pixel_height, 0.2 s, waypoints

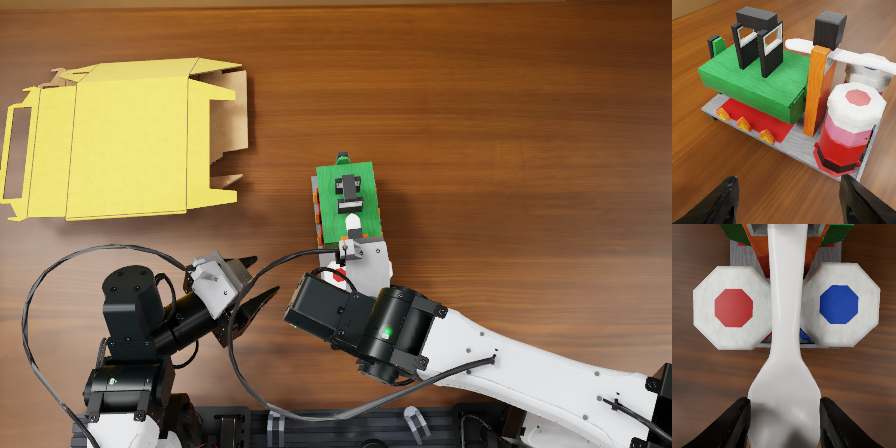R 36 772 135, -3 93 35, 99 -1 11, 34. L -107 772 174, 73 38 56, 60 1 -80, 51. Camera 917, 0 95 31, 100 0 0

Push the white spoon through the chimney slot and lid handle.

R362300144498499500497 L260278145500501499499
